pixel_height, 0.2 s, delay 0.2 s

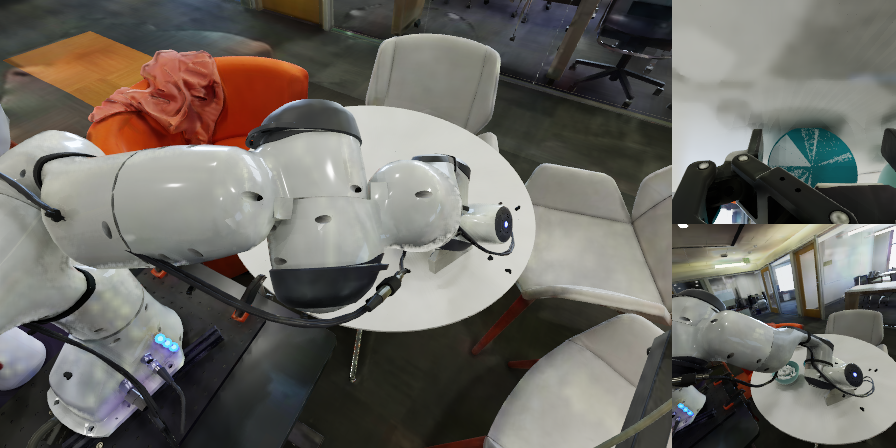R 171 747 628, -43 70 57, -81 -3 -58, 89. Camera 756, 0 76 65, 100 0 0

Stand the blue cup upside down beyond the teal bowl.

R397222015507501500499
